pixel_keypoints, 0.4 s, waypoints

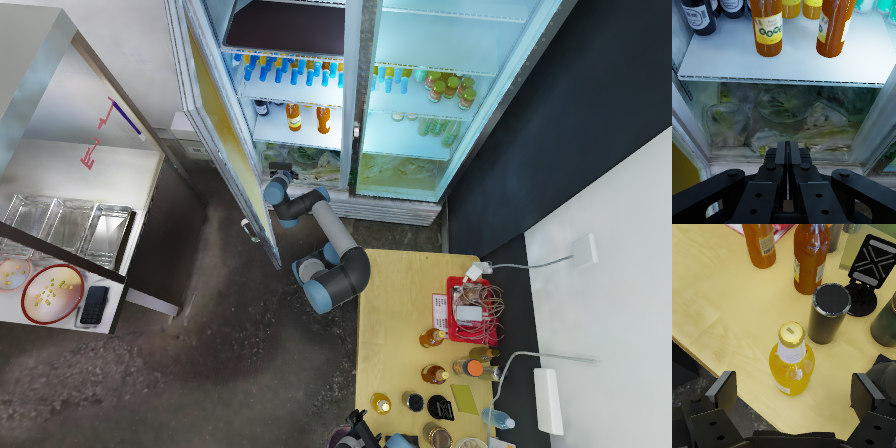R 119 679 1236, 48 1 88, 55 78 -31, 75. L -218 -238 1626, 6 -44 89, 100 8 -3, 1. Camera 1695, 0 -37 -93

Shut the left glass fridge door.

R520825500526777501544820499 L448470447452454451450454451
